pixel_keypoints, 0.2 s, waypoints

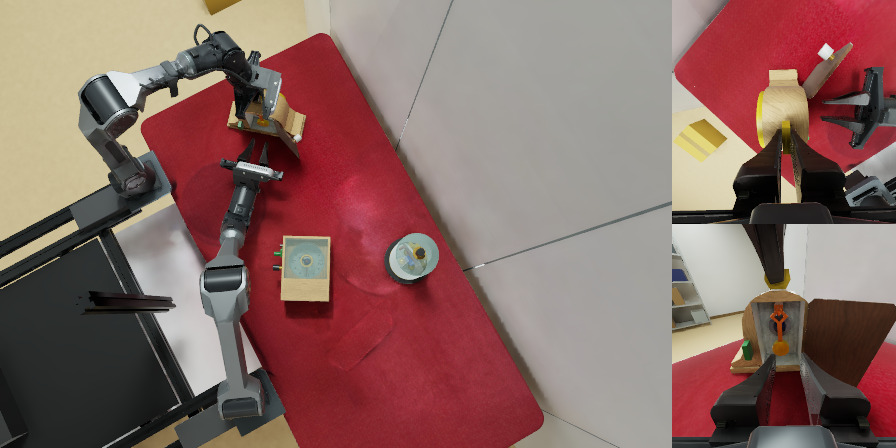R -200 -206 1370, 23 -93 28, 97 23 -5, 29. L -194 -312 1293, 16 18 97, -20 97 -15, 9. Camera 1397, 0 -16 -99

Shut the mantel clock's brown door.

R411445497412380497433386497 L406280500421319500422308499
